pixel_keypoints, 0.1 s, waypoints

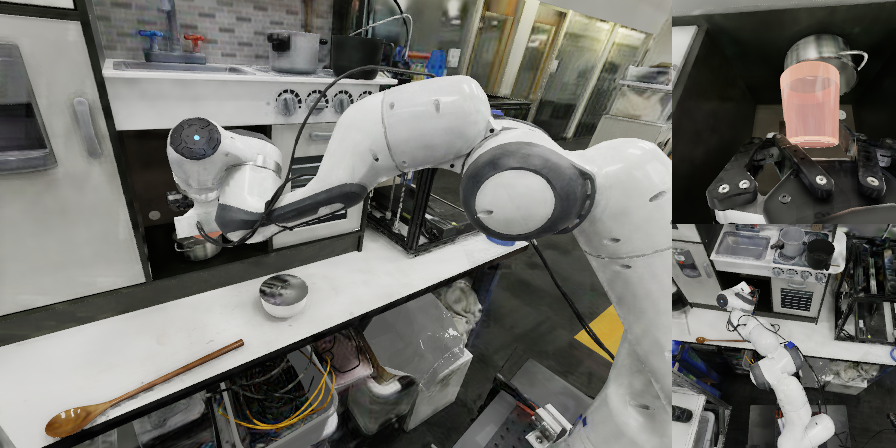R -316 -42 777, -34 24 91, -91 17 -38, 61. Camera 585, 8 -87 -48

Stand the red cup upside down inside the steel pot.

R356448506368469496351472517
